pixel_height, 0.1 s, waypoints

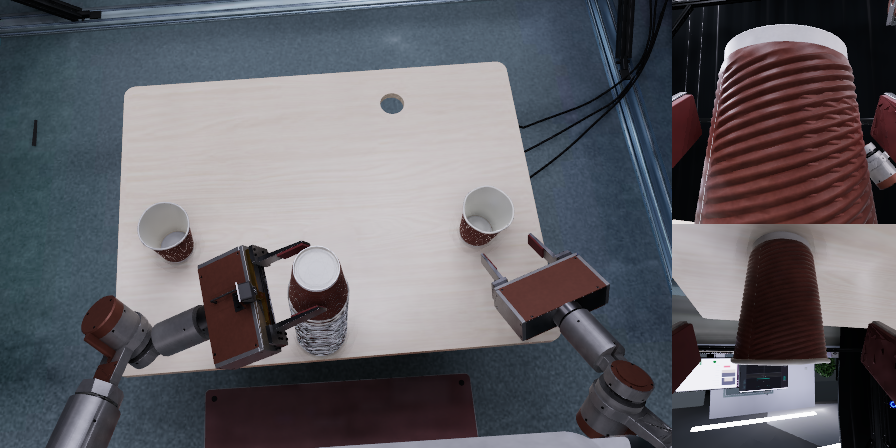R 294 1066 376, -34 50 80, -92 0 -40, 83. L -40 853 264, 84 -50 21, 24 -1 -97, 84. Camera 1169, 0 93 37, 100 0 0

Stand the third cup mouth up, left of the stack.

R509253103500500500501 L307278315499501500500
